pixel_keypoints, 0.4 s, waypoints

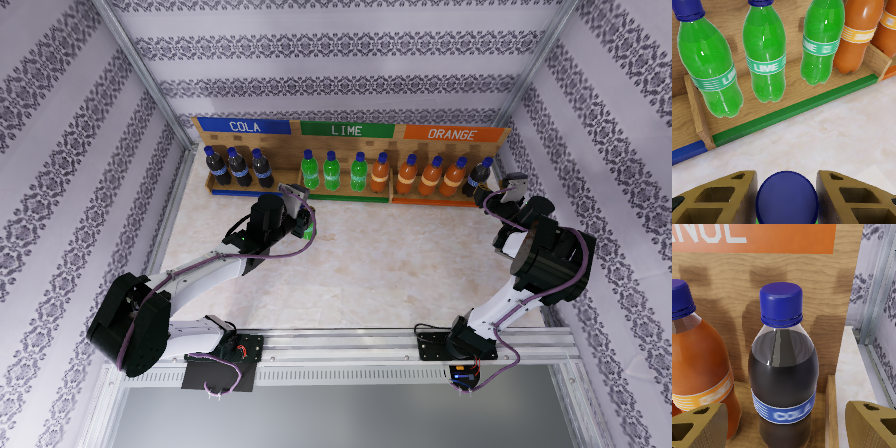R 460 -116 879, -13 -78 61, 99 -12 6, 58. L -86 -46 825, 46 -44 77, 86 43 -27, 29. Camera 848, -1 -49 -87

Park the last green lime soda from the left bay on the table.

R673488500640444500667440500 L443507496473480500467475491
